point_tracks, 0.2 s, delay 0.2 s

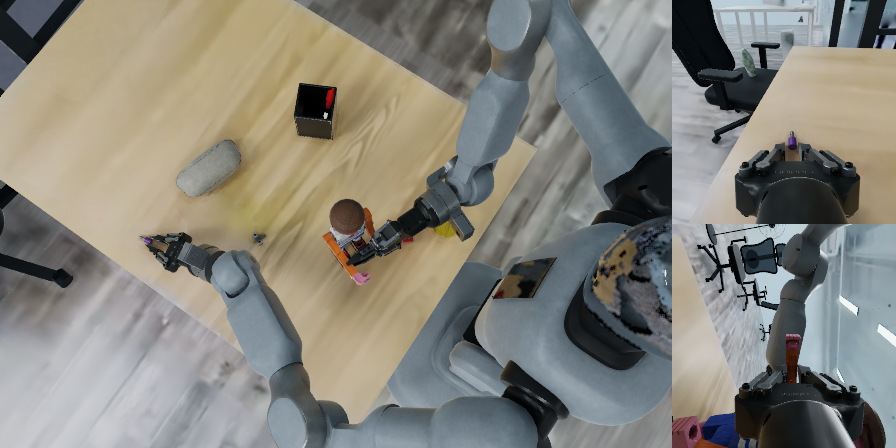R 32 79 1150, -83 55 -12, -10 -35 -93, 16. L -442 43 1378, -79 -21 58, 39 -90 21, 19. Camera 1356, -1 -22 -97
0: (401.1, 230.2, 1.164)
1: (352.7, 266.1, 1.166)
2: (351.4, 260.9, 1.133)
10: (182.6, 254.2, 1.309)
11: (154.3, 234.6, 1.382)
12: (146.7, 249.5, 1.374)

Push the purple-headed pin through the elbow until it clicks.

0: (401.1, 230.2, 1.164)
1: (352.5, 264.9, 1.159)
2: (351.7, 262.0, 1.141)
10: (181.8, 253.6, 1.302)
11: (151.5, 237.6, 1.373)
12: (147.6, 245.2, 1.369)
